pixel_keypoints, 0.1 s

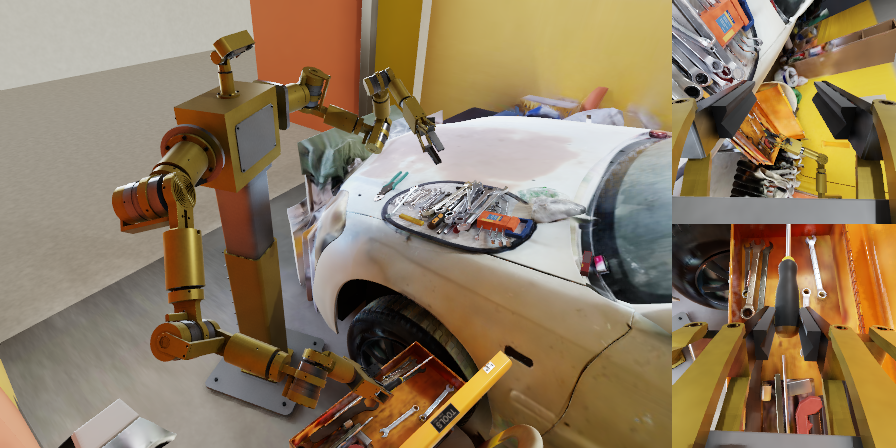R 134 466 1124, 46 49 74, 58 46 -67, 22. L 330 -221 1297, 36 83 -43, -12 -41 -90, 58. Camera 787, 0 -83 -56

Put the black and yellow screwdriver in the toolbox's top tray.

R530754525545762517550770530 L585358500604387497601410504
